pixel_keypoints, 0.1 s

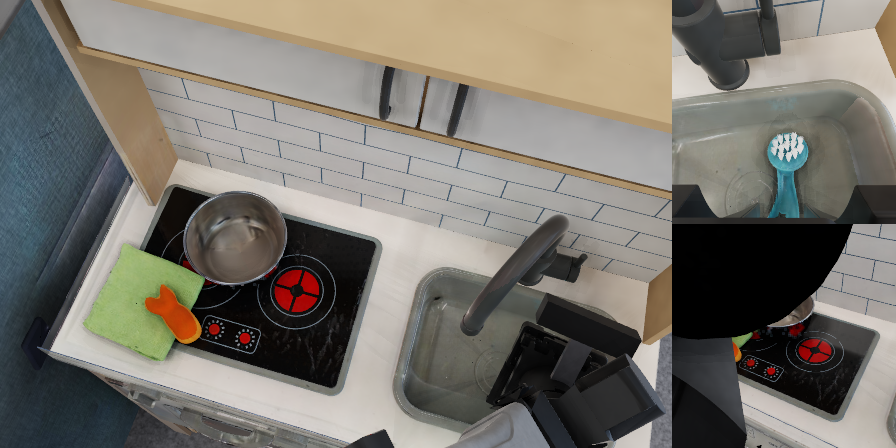R 219 187 789, 24 -23 94, 91 39 -13, 39. Camera 823, 0 -42 -91

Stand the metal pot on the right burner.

R674853440648714433703746437
